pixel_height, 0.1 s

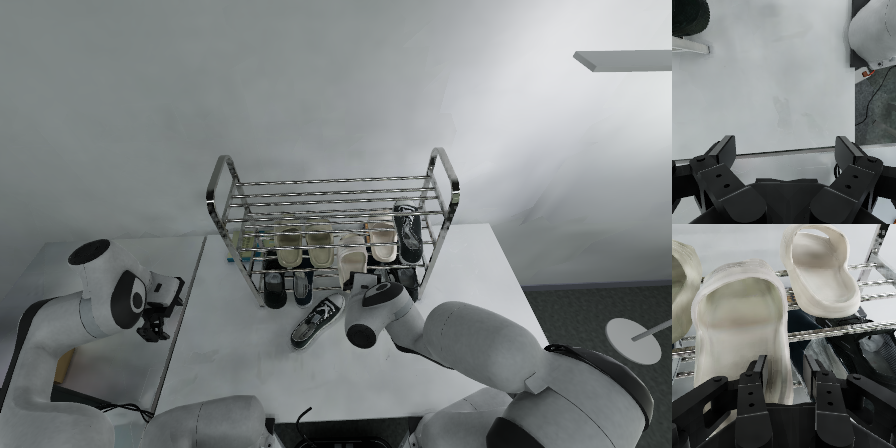R 81 881 507, 11 59 80, 99 0 -13, 32. L -458 767 321, 3 100 1, -5 1 -100, 85. Camera 1135, -1 76 65, 100 2 0

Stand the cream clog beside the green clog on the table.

R365275266492502501500 L173320368500500500500
